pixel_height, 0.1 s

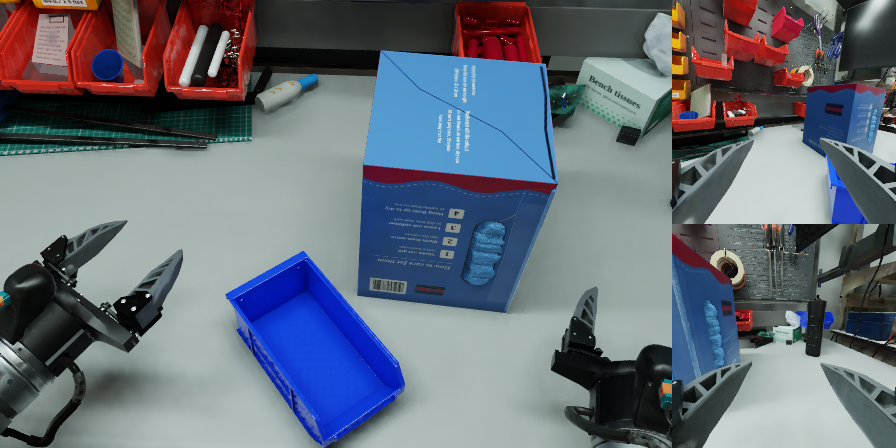R 307 557 348, 29 5 96, 96 1 -29, 76. L -192 524 403, 58 -6 81, 81 -5 -58, 75. Camera 658, 0 77 63, 100 0 0

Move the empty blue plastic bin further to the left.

L164250131489507514493
